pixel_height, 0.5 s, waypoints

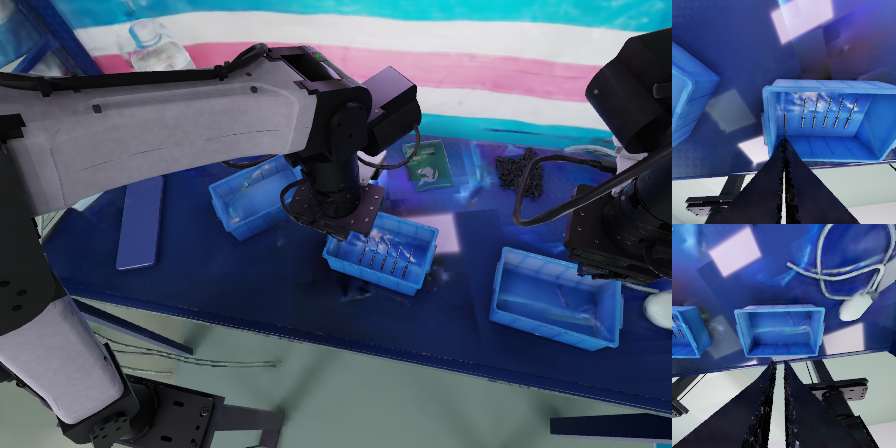R 225 416 150, 1 100 -1, 93 -1 -38, 11. L -44 486 238, -2 100 -2, 92 1 -38, 3. Camera 550, -10 88 46, 99 11 0

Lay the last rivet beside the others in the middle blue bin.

R591266134500500500499 L350244038501502498497
